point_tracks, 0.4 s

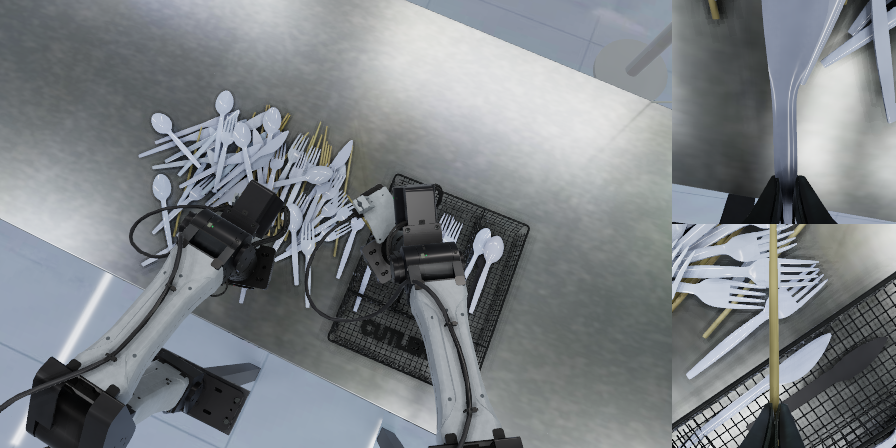R 76 31 916, -22 -8 97, 84 -52 15, 3. L -149 79 914, -1 24 97, 98 19 -4, 9. Camera 1002, 0 -23 -97
0: (406.7, 252.2, 0.799)
1: (375.8, 246.2, 0.914)
2: (387.4, 238.8, 0.917)
10: (234.7, 258.6, 0.797)
11: (255.3, 272.8, 0.913)
12: (238.6, 269.5, 0.914)

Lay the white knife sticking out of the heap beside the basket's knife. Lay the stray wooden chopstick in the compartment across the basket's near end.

0: (440.1, 332.1, 0.769)
1: (398.4, 326.8, 0.879)
2: (404.0, 315.7, 0.884)
10: (235.8, 257.1, 0.793)
11: (253.7, 270.5, 0.910)
12: (242.0, 268.3, 0.910)
